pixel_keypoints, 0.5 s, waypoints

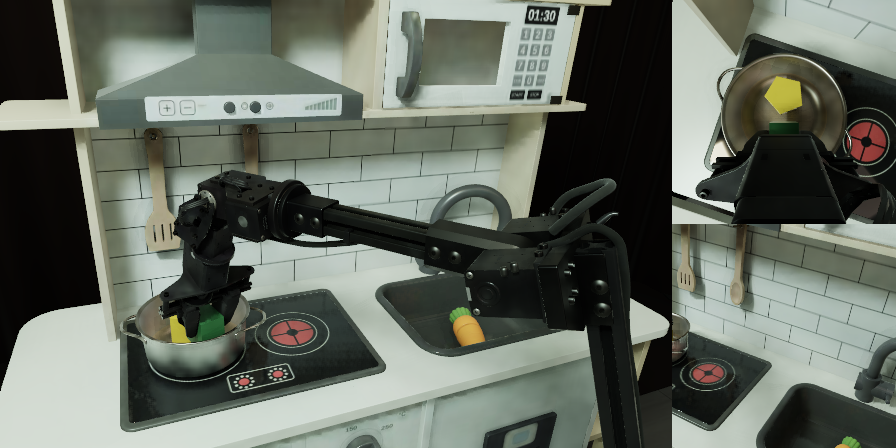R -138 99 529, -24 78 58, 76 -22 61, 26. Camera 358, 4 -93 -38

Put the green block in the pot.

R380537518362667530378658500
